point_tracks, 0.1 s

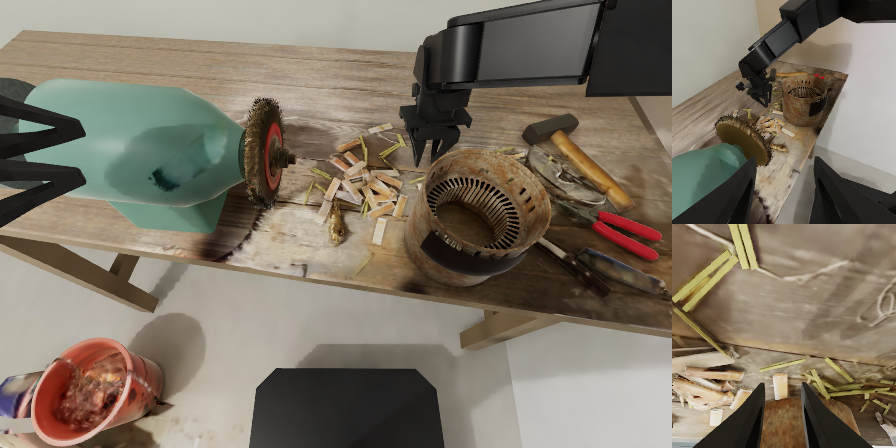R 163 -118 547, 4 68 73, 100 -8 1, 27. L -192 -50 209, 89 -17 43, 37 83 -43, 45. Base. Camera 458, -1 -50 -87
0: (438.7, 94.1, 0.459)
1: (412.3, 160.5, 0.547)
2: (438.0, 158.6, 0.547)
10: (-231.4, 166.5, 0.157)
11: (60.0, 187.7, 0.195)
12: (62.7, 120.5, 0.223)
base: (0.000, 0.000, 0.000)

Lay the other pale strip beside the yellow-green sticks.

0: (436.4, 101.1, 0.460)
1: (410.6, 167.3, 0.545)
2: (436.7, 165.3, 0.546)
10: (-231.3, 167.0, 0.157)
11: (60.1, 187.6, 0.195)
12: (62.5, 120.6, 0.223)
